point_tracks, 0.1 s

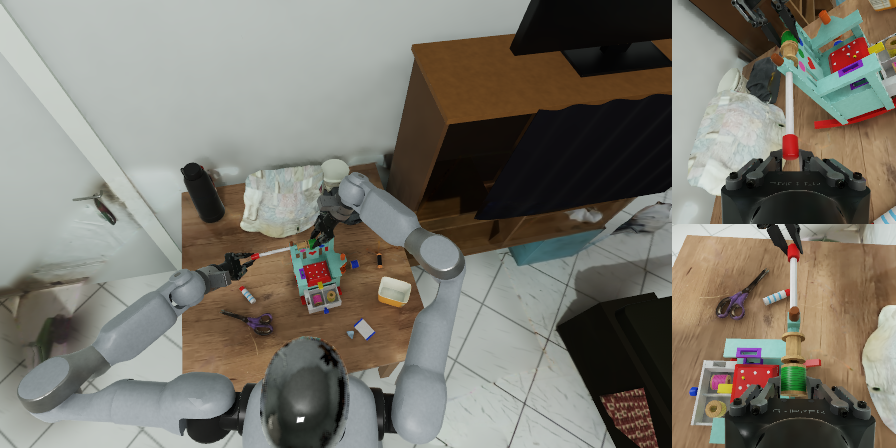R -82 67 1343, -48 57 67, -27 -82 50, 30. L -282 112 1307, 45 -23 87, 20 97 16, 19. Camera 1403, 2 -52 -86
0: (328.5, 223.6, 1.263)
1: (314.3, 249.1, 1.331)
2: (310.9, 237.2, 1.355)
10: (229.2, 268.4, 1.203)
11: (254.7, 262.4, 1.310)
12: (252.0, 251.3, 1.304)

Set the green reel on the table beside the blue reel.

0: (329.0, 222.9, 1.259)
1: (313.6, 244.9, 1.335)
2: (312.2, 240.1, 1.345)
10: (229.1, 268.5, 1.204)
11: (253.8, 259.6, 1.310)
12: (252.4, 254.0, 1.307)
